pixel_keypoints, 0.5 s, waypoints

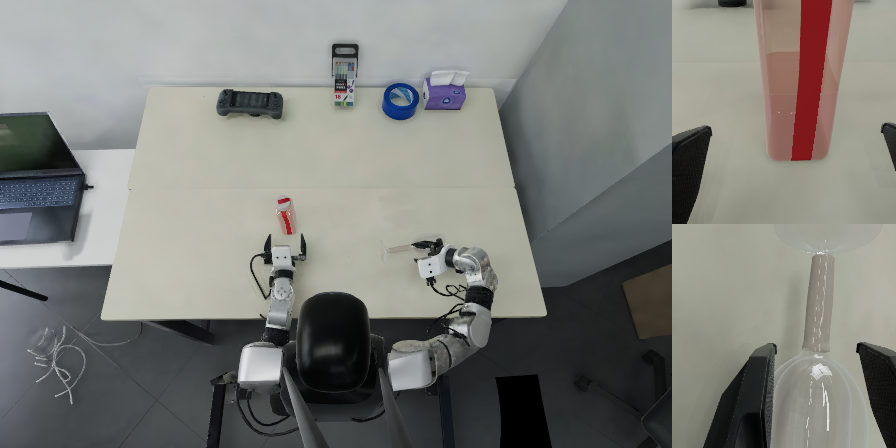R 221 78 1065, -63 -7 77, -22 -94 -27, 39. L -137 38 1090, -1 -84 53, 100 0 2, 82. Camera 1067, 2 -40 -92

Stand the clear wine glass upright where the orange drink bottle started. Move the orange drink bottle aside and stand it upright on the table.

R600548531567548531566524534 L451553525470497523435497523
